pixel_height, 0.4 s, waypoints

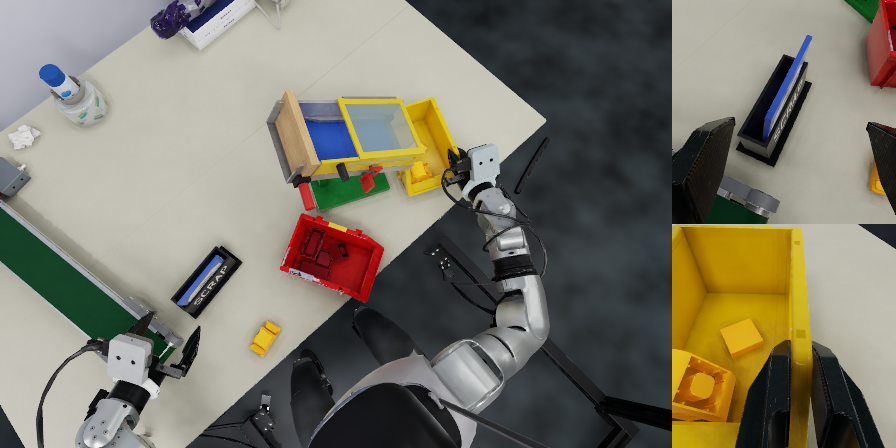R 236 761 355, -31 32 90, 95 1 32, 10. L -254 663 17, 23 51 83, 96 -1 -27, 75. Camera 823, 0 96 26, 100 0 0

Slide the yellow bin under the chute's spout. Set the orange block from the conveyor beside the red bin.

R454153062500501500490 L160317164497494500501
